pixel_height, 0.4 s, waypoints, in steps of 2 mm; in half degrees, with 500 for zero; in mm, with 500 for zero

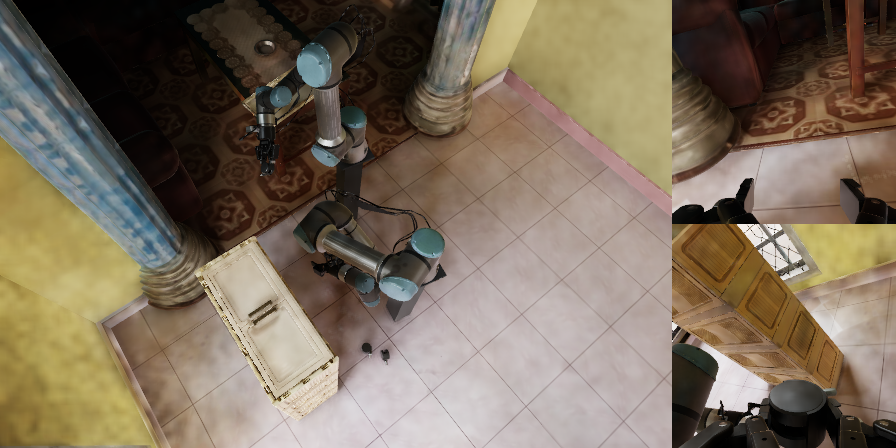R -281 1490 1024, 3 56 -83, -70 60 38, 48. L -77 1833 758, -65 50 56, 73 23 64, 72. Camera 2162, 0 89 46, 100 0 0

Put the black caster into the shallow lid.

R263143320529508509460 L319259165500500500499
